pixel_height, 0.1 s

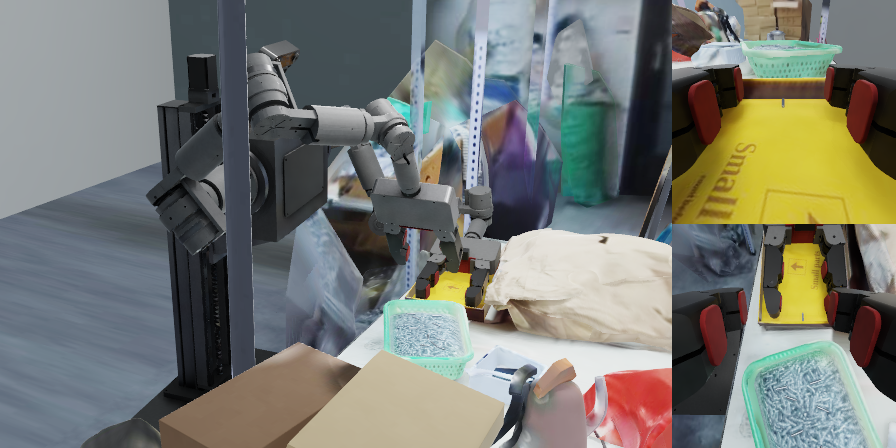R 221 732 1757, 22 79 57, 93 0 -37, 106. L 273 845 1786, -35 12 -93, -93 5 36, 106. Base. Head 0 30. Camera 884, 0 34 94, 100 0 0

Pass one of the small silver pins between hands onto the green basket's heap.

R428259152500500500499 L446298036500500500500 B500500500
